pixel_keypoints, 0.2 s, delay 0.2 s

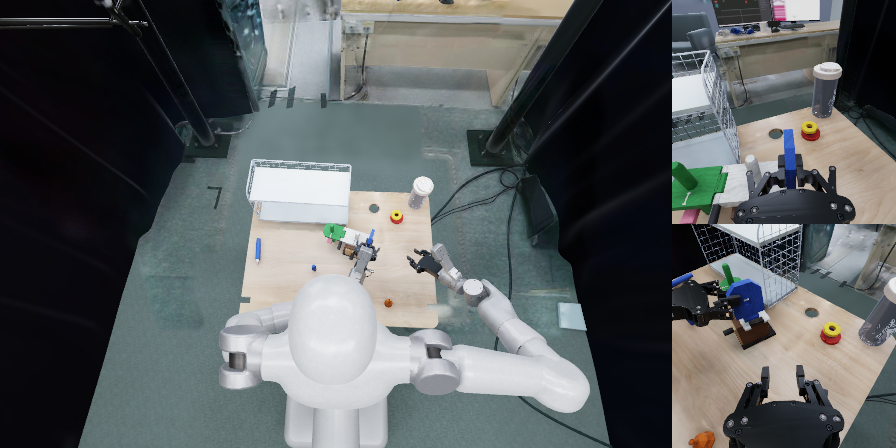R 291 118 1277, -59 -42 69, 74 -63 26, 33. L 126 71 1302, 33 -74 58, 94 32 -13, 12. Camera 1415, -1 -38 -92

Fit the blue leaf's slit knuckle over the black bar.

R603572500572556499583539501 L524566502536530502531527501
